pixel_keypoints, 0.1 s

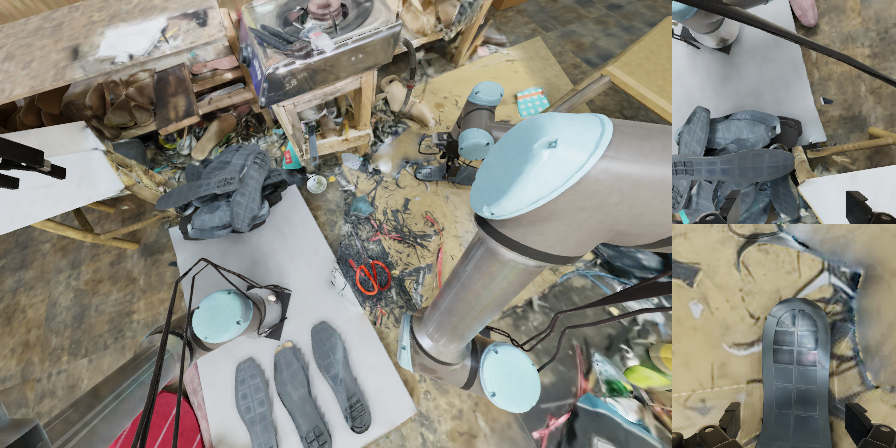R 416 -214 840, 10 38 92, 7 -92 38, 88. L -551 -84 408, 7 19 98, -98 20 3, 88. Camera 802, -9 -35 -93

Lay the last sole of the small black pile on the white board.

R613394552603440549601410541 L111381500180442500236424500
